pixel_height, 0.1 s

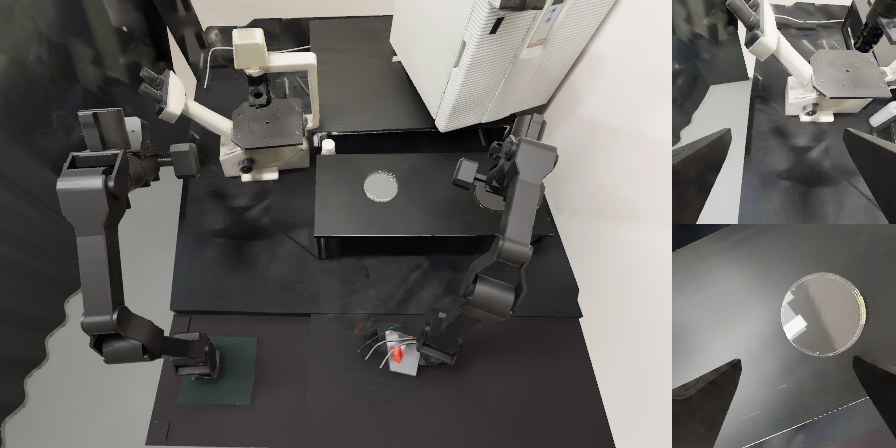R 361 732 458, 9 95 30, 93 3 -36, 86. L -354 586 449, -7 67 74, 100 0 9, 86. Camera 954, 0 89 45, 100 0 0

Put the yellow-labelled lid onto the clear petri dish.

R488193217498501500500 L161158368
